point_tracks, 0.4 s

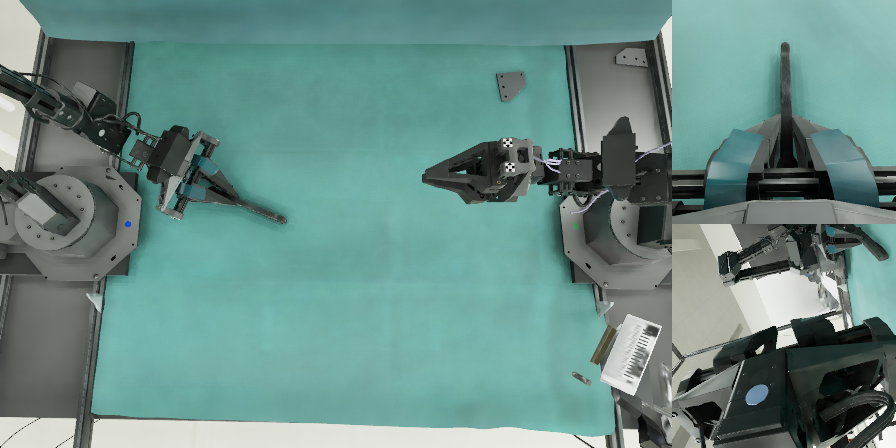R 133 -66 591, -100 -1 0, 0 20 98, 18. L -187 -47 788, 78 44 45, -38 90 -21, 7. Camera 784, 0 -21 -98
0: (526.2, 174.7, 0.591)
1: (439.1, 169.7, 0.573)
2: (432.8, 178.6, 0.610)
10: (166.0, 163.7, 0.735)
11: (227.0, 204.4, 0.786)
12: (233.6, 190.8, 0.791)

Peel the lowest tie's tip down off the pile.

0: (525.2, 175.3, 0.595)
1: (437.9, 171.2, 0.578)
2: (432.3, 180.4, 0.615)
10: (167.5, 164.3, 0.746)
11: (228.9, 201.9, 0.797)
12: (233.6, 192.0, 0.802)
